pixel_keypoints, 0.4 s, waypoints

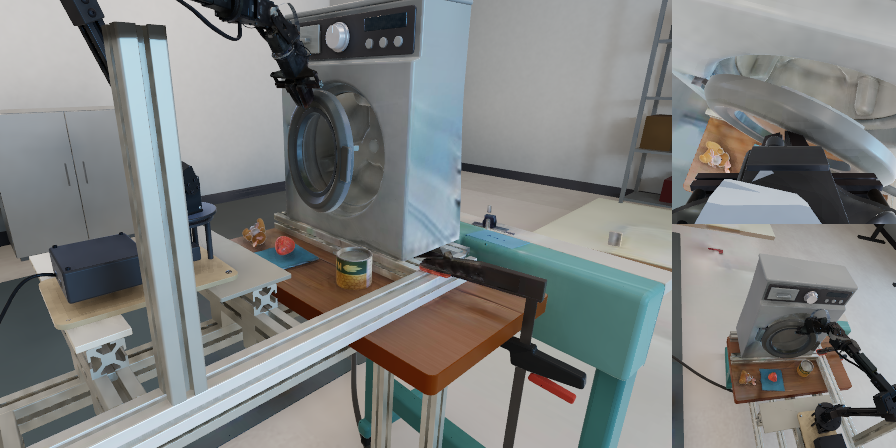R -58 -225 778, 32 61 72, 84 17 -52, 2. Camera 344, 0 -95 -32

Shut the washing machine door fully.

R456235518481320514487321517
